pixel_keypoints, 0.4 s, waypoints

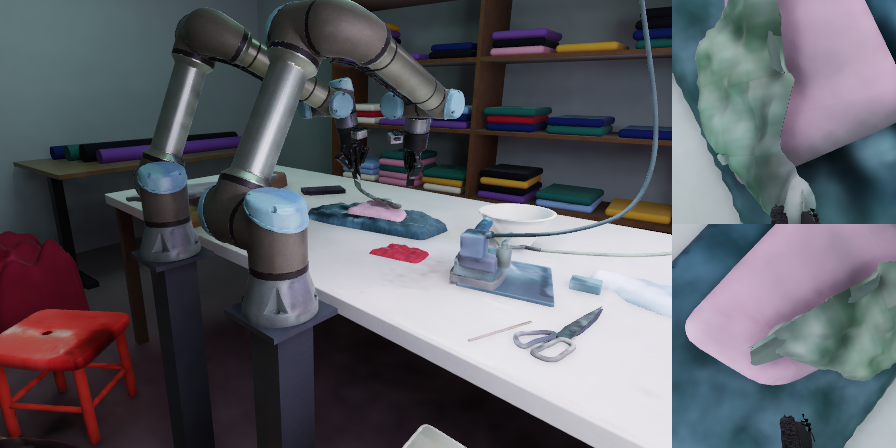R 242 -137 1438, -3 88 48, -17 -48 86, 1. L 70 -177 1560, 18 91 38, -84 34 -42, 9. Camera 432, 0 -96 -29

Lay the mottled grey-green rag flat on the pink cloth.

R575383516574440499569430524 L511379498515430498519428495
